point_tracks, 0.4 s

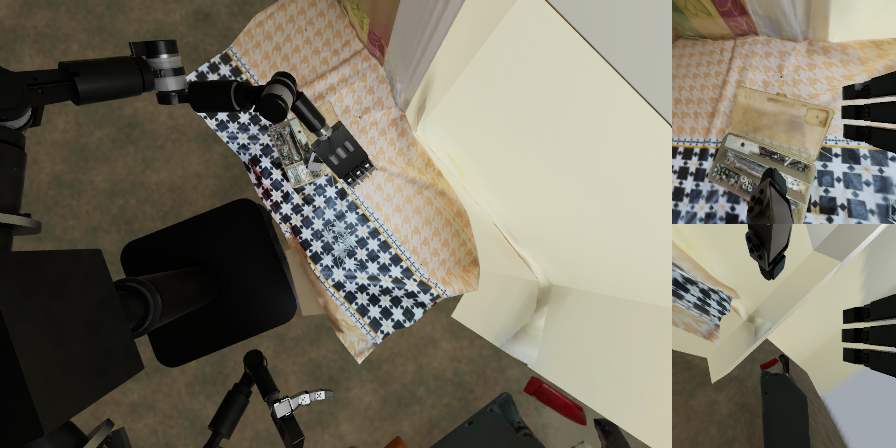R -5 512 983, 86 -32 40, -38 -92 7, 114, tips -112 -40 144, -161 -174 131, -136 -196 131, -109 -214 123. L -25 -204 1096, -32 -47 83, 93 4 37, 114, tips -111 42 144, -160 173 129, -134 194 129, -107 212 122. Camera 1200, 0 -4 -100
0: (294.0, 438.0, 0.935)
1: (343.6, 437.2, 0.978)
2: (324.9, 389.6, 0.988)
3: (-0.112, -0.040, 0.144)
4: (-0.161, -0.174, 0.131)
5: (-0.136, -0.196, 0.131)
6: (-0.109, -0.214, 0.123)
10: (340.7, 170.0, 0.997)
11: (348.0, 158.5, 1.121)
12: (306.4, 153.8, 1.070)
13: (-0.111, 0.042, 0.144)
14: (-0.160, 0.173, 0.129)
15: (-0.134, 0.194, 0.129)
16: (-0.107, 0.212, 0.122)

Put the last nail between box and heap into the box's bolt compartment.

4: (-0.161, -0.173, 0.131)
5: (-0.136, -0.195, 0.131)
10: (330.7, 171.4, 0.980)
11: (340.2, 163.7, 1.107)
12: (298.6, 152.7, 1.055)
13: (-0.111, 0.043, 0.144)
15: (-0.134, 0.195, 0.129)
16: (-0.107, 0.212, 0.121)
